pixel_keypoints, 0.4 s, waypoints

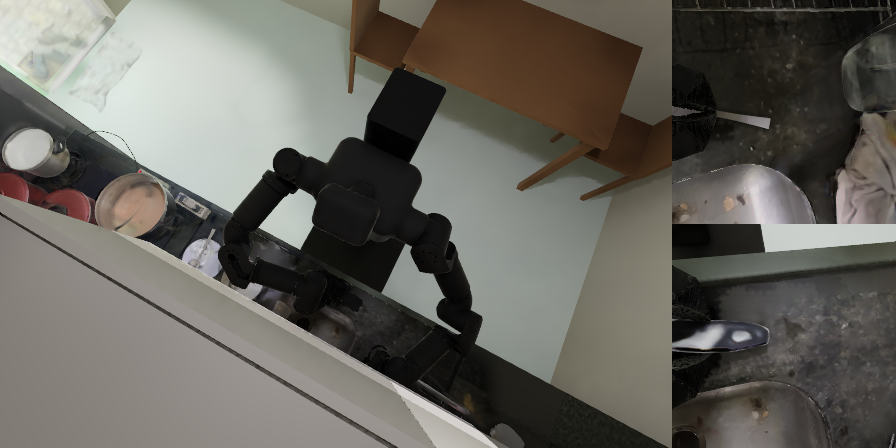R 32 297 1269, 24 40 88, -62 77 -19, 30. L 91 595 1196, -17 57 81, -77 -59 25, 0. Camera 1357, 0 -25 -97

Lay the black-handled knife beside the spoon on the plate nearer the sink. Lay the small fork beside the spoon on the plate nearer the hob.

R501599499508606497506612501 L531723496521729495526734495
